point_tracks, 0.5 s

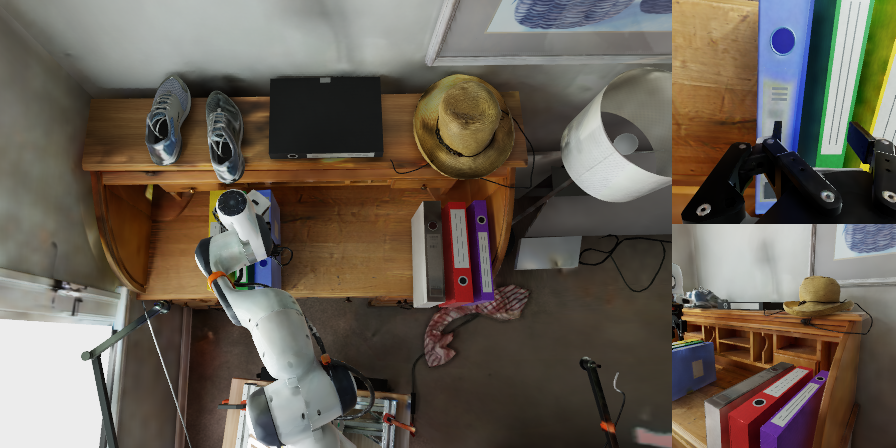R -262 35 1372, -6 25 97, -99 8 -8, 67. Camera 1794, 0 -25 -97
0: (244.5, 226.1, 1.256)
1: (264.3, 234.4, 1.376)
2: (235.4, 236.8, 1.369)

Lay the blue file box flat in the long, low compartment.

0: (252.4, 225.8, 1.260)
1: (273.8, 234.4, 1.377)
2: (245.3, 235.8, 1.376)
